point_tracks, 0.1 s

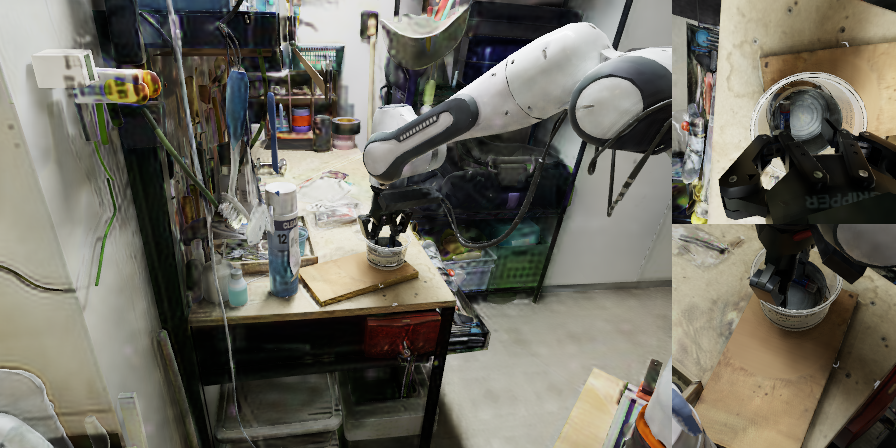R 119 56 1024, -1 90 44, -93 15 -33, 46. Camera 561, 1 -90 -44
0: (386.5, 202.3, 0.971)
1: (394.8, 244.0, 1.035)
2: (371.5, 248.4, 1.013)

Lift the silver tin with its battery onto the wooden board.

0: (387.8, 202.6, 0.966)
1: (396.3, 244.5, 1.030)
2: (372.9, 249.0, 1.009)
